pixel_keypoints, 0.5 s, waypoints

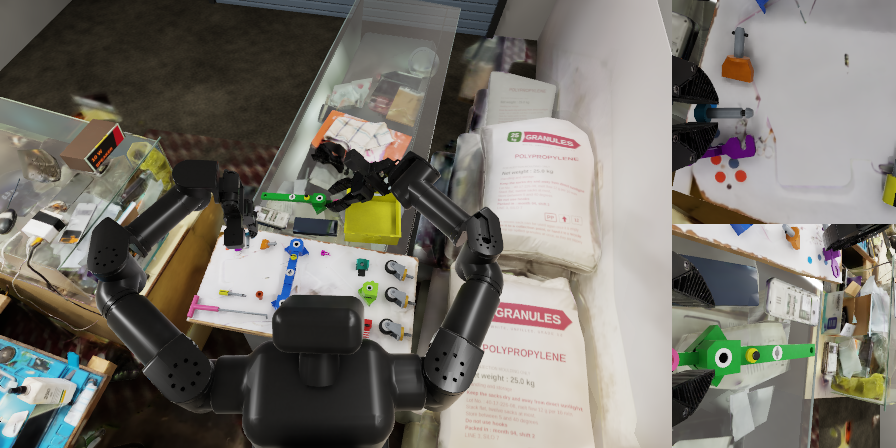R -17 -80 1276, -74 25 62, 17 -83 54, 56. L -270 29 1216, -3 46 89, -100 6 -6, 16. Camera 1091, 3 -55 -84

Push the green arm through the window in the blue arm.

R521444519489474513494444517 L407489513410517513417516512
